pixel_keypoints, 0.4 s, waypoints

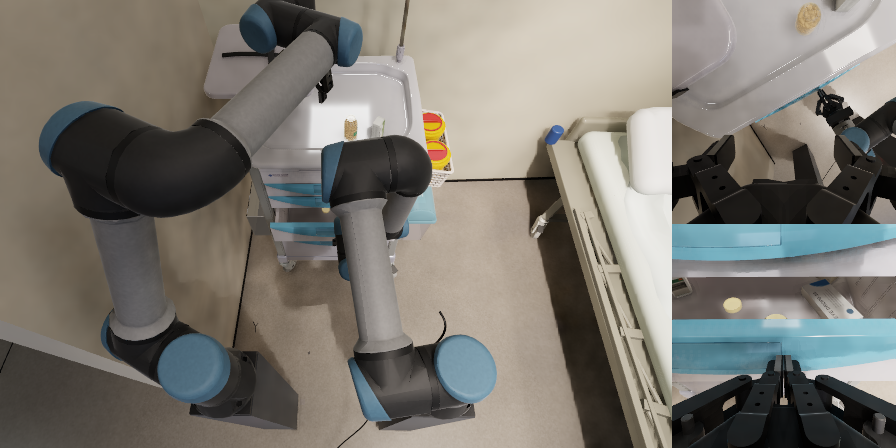R 50 44 1394, 2 -32 95, 100 0 -2, 1. L -75 -337 964, 2 51 86, 86 43 -28, 85. Camera 938, -2 -51 -86

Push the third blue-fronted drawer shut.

R514527512512509510515509510 L467243500489317499454295501
